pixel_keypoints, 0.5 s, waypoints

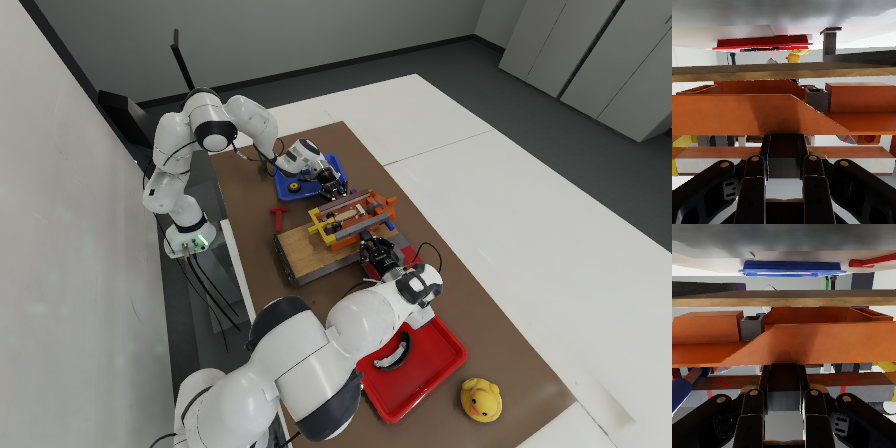R 106 45 985, -44 -71 55, -90 35 -27, 25. L 22 -88 1089, 43 72 -55, 90 -36 24, 25. Camera 951, 0 -61 -79

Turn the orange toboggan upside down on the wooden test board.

R548558503533517500528521507 L494438502509466499504468504
